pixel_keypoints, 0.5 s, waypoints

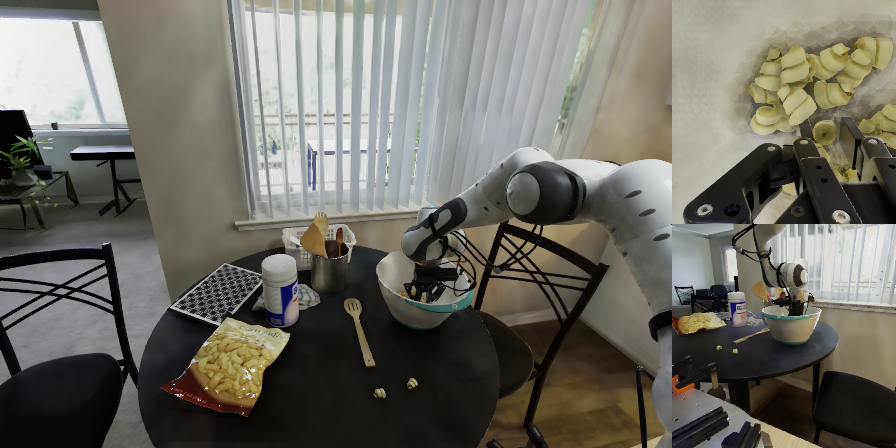R 288 279 1084, 0 96 30, -100 1 -4, 26. Camera 736, 2 -91 -42

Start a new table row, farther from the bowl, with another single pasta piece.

R588581504590629503579629503
